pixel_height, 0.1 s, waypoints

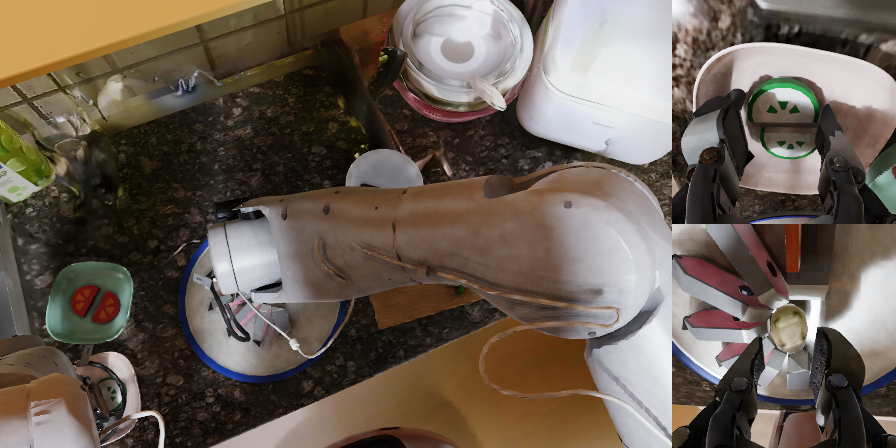R -106 769 161, -11 99 4, 96 9 28, 37. L -359 795 -10, -12 99 -7, -50 0 86, 49. Camera 812, 0 94 33, 100 0 0

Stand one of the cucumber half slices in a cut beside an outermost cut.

R267288046500500500499 L088406032501500500457
